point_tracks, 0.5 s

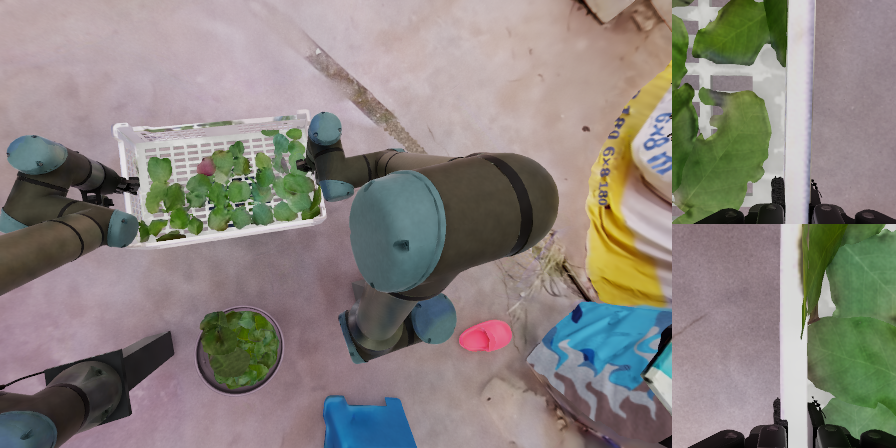R -70 -181 925, -16 11 98, -97 15 -17, 14. L -618 -99 826, -15 10 98, -97 15 -17, 14. Camera 1195, 17 -13 -98
0: (318.6, 157.7, 0.807)
1: (320.1, 169.6, 0.928)
2: (310.2, 170.7, 0.922)
10: (102.4, 180.5, 0.708)
11: (123.5, 191.5, 0.823)
12: (135.9, 190.1, 0.829)

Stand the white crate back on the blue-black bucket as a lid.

0: (323.4, 168.8, 0.806)
1: (322.3, 179.2, 0.925)
2: (316.4, 179.9, 0.922)
10: (108.0, 192.9, 0.709)
11: (130.7, 201.9, 0.825)
12: (138.0, 201.0, 0.828)
